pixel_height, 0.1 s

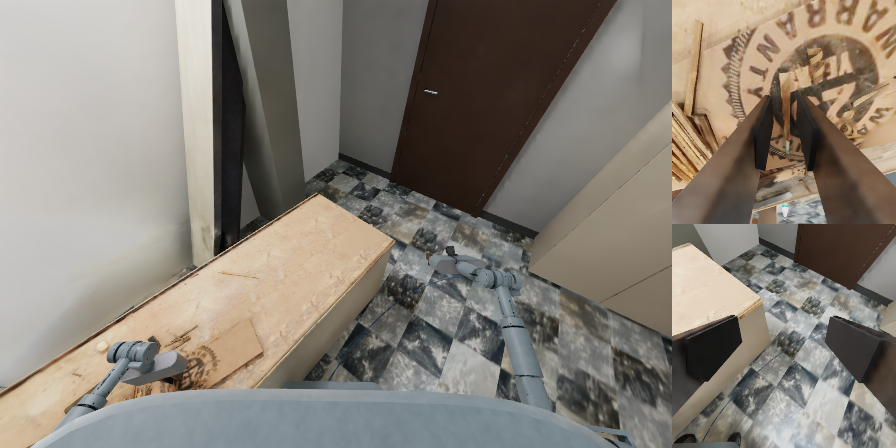R 439 764 558, 5 67 74, 100 -5 -2, 88. L -560 979 171, 0 100 -1, 95 0 30, 22. Base. Camera 1016, 1 72 69, 100 -1 0

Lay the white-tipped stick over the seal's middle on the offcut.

R440256252500500500499 L176377036500500500498
